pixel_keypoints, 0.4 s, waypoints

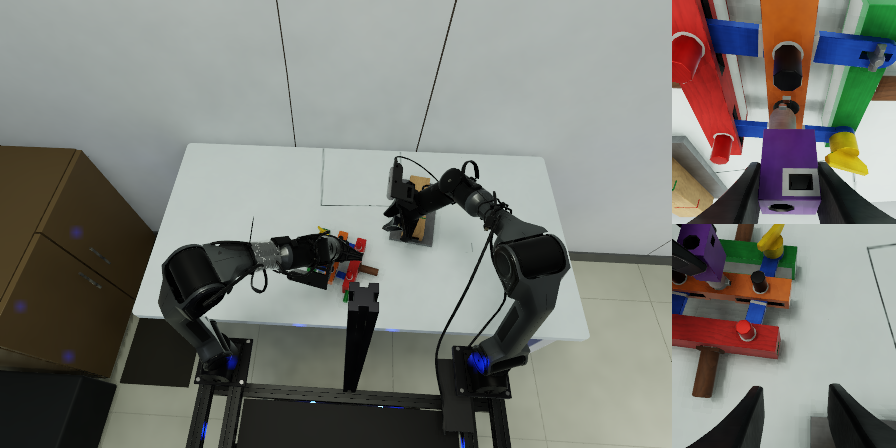R 136 -9 1010, -56 33 76, 15 -86 49, 36. L -4 60 1007, 17 0 99, -96 -24 17, 30. Camera 1016, -1 -49 -87

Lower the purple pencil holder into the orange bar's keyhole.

R586469500551511498553479502 L488539505494533502501536507
